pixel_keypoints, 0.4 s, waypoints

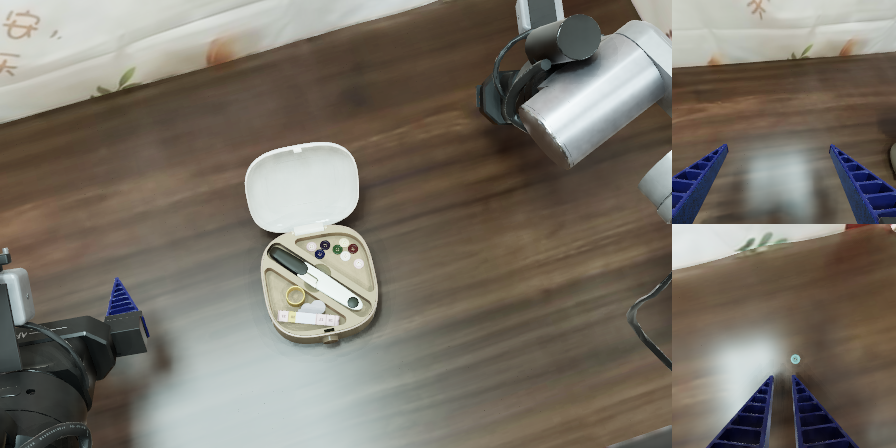R 209 -144 963, -5 -20 98, 100 -8 3, 21. L -260 67 793, -13 -56 82, 99 -17 4, 103. Camera 881, 0 -35 -94

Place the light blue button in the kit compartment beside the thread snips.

R718311511669305510708303510
